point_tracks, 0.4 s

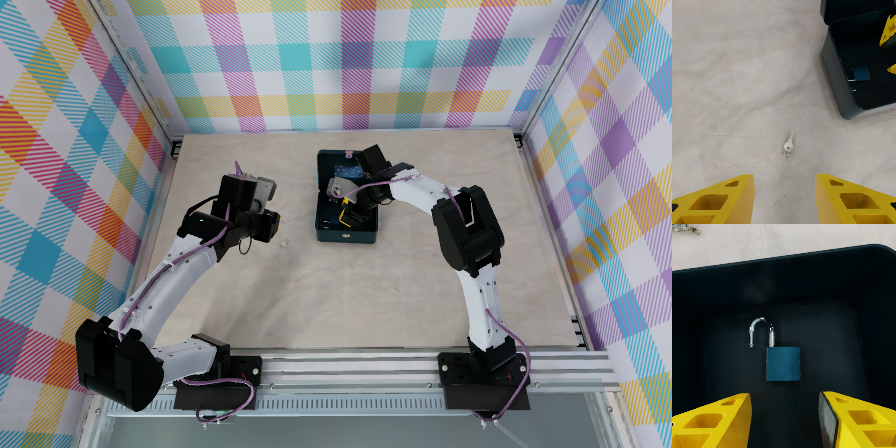R 24 -33 1072, -57 34 75, 18 -84 51, 36. L -166 -13 905, 20 -12 97, 95 25 -17, 31. Camera 966, -3 -51 -86
0: (372.5, 195.0, 0.982)
1: (343.1, 220.5, 1.057)
2: (346.4, 203.9, 1.086)
10: (242.1, 224.6, 0.788)
11: (274.8, 221.0, 0.901)
12: (254.7, 215.6, 0.909)

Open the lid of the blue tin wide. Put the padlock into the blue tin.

0: (403.3, 186.8, 0.899)
1: (367.5, 210.4, 0.981)
2: (373.5, 193.3, 1.007)
10: (242.0, 224.6, 0.789)
11: (275.0, 221.0, 0.901)
12: (254.5, 215.5, 0.910)
